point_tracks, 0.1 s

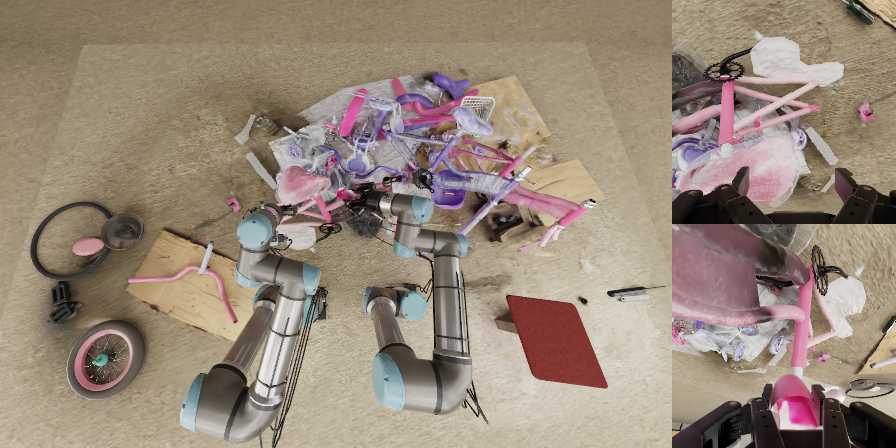R 51 -108 921, -69 -21 69, -48 85 -22, 44. L -210 -61 857, -5 -27 96, -100 6 -4, 87. Camera 1248, 2 -25 -97
0: (373.8, 200.6, 0.838)
1: (352.9, 189.5, 0.928)
2: (345.2, 203.1, 0.914)
10: (270.9, 214.6, 0.741)
11: (263.0, 207.9, 0.855)
12: (292.8, 206.2, 0.859)

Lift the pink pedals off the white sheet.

0: (361.1, 226.2, 0.839)
1: (336.4, 219.2, 0.918)
2: (334.9, 225.3, 0.916)
